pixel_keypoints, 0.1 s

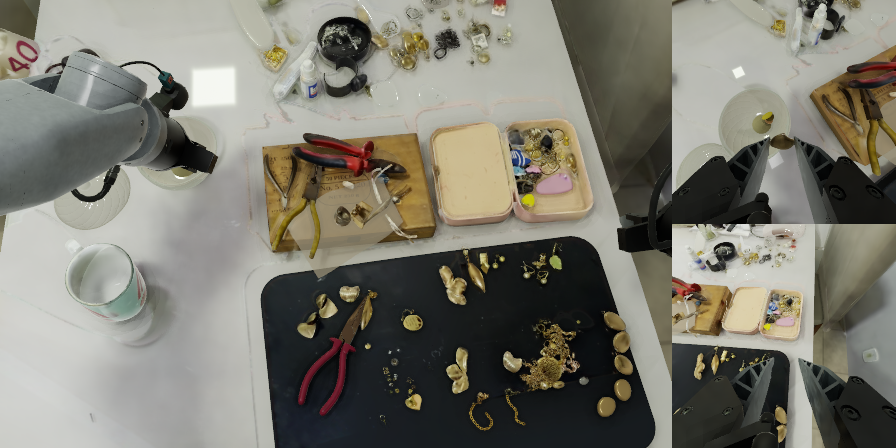R 361 -7 773, -12 -14 98, 98 -18 9, 28. L -204 -86 880, 13 8 99, 92 37 -15, 28. Camera 830, 0 -43 -90

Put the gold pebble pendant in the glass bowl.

R861515500782496500815486500 L303368520352397519324386517
